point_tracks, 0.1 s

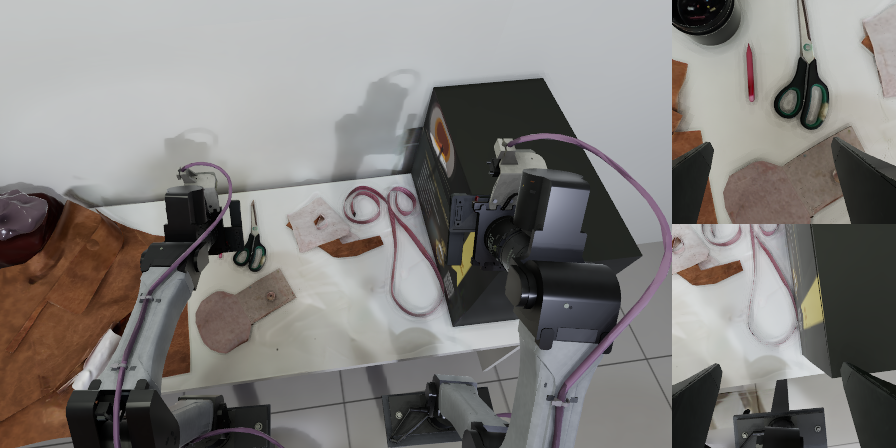R 220 22 630, 1 -31 95, 100 0 -1, 87. L -254 24 877, -6 -27 96, 100 -7 4, 87. Camera 948, -1 -51 -86
0: (511.9, 271.8, 0.516)
1: (445.4, 238.7, 0.630)
2: (515.6, 238.7, 0.630)
10: (201.8, 254.8, 0.762)
11: (241.5, 233.5, 0.880)
12: (190.7, 237.0, 0.875)

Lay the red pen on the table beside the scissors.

0: (511.8, 271.9, 0.516)
1: (445.2, 238.8, 0.630)
2: (515.7, 238.8, 0.630)
10: (202.6, 255.8, 0.764)
11: (242.4, 235.1, 0.882)
12: (191.6, 238.5, 0.878)
